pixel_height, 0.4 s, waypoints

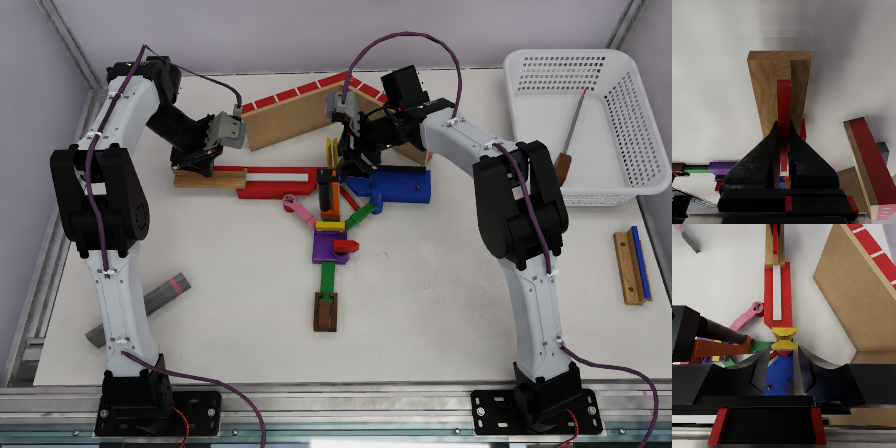R -24 854 625, -87 49 5, 4 -2 100, 45. L -272 865 620, 48 87 -1, 4 -1 100, 8. Camera 929, -3 87 50, 100 3 0

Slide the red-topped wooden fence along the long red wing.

R338168054499501498499 L209170064500500500492
